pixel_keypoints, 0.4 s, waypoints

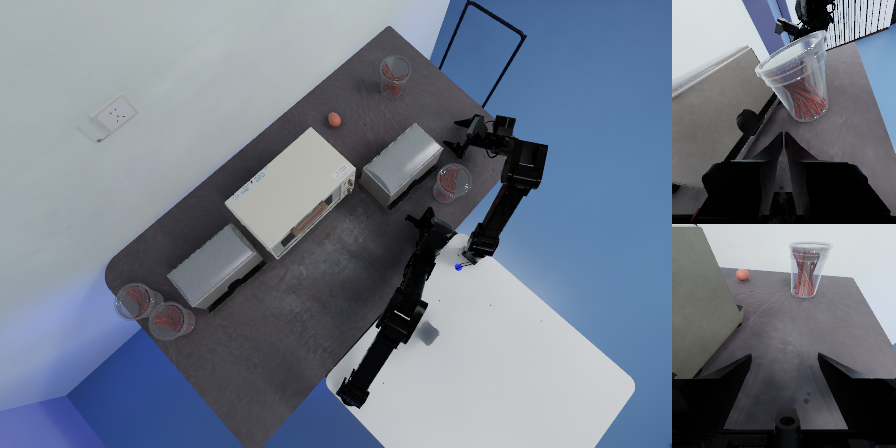R 413 -327 1409, -74 -34 58, 54 -82 21, 87. L 313 -46 1319, 20 -81 56, 84 44 33, 5. Camera 1314, 0 -26 -96

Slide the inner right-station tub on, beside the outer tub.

R658397492618408489631369492 L590522492590477492588474493
